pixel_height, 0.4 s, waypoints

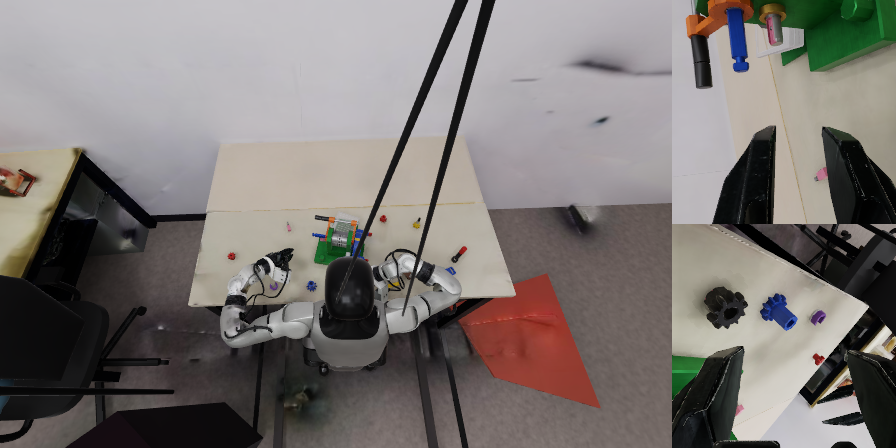R 42 994 324, -72 69 -6, -54 -62 -56, 53. L -174 981 433, 64 45 62, -21 88 -42, 22. Camera 1119, -1 87 49, 100 1 0

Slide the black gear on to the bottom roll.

R344284087527479458501 L291253138500500500499
